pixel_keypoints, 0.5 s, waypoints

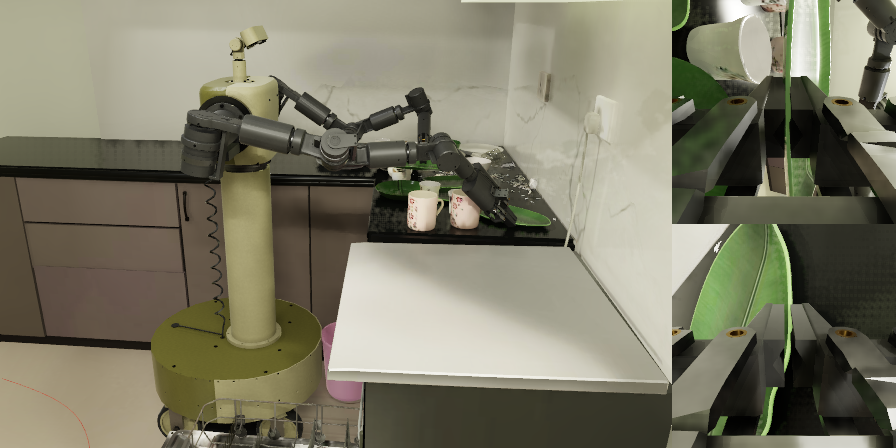R 493 -12 1674, 67 57 48, -33 80 -50, 4. L 282 -200 1910, -13 62 -78, -10 -79 -61, 3. Camera 1431, 0 -94 -34

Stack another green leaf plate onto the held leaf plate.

R650455500673489499672495502 L587379500586404501587409498
